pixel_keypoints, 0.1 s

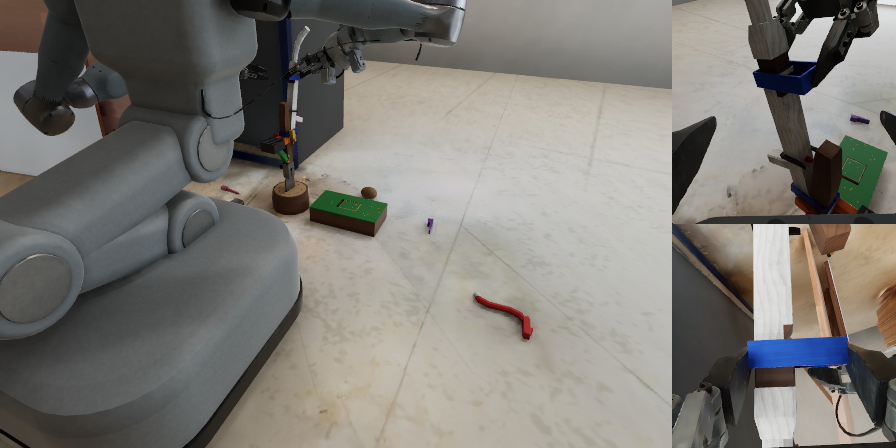R -139 -464 1255, -79 27 54, -49 25 -84, 58. L -212 -464 1236, 94 13 30, 19 53 -83, 101. Camera 755, 0 -83 -56

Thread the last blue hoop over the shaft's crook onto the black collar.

R485257499459286486452285513 L393264500433286497431271503
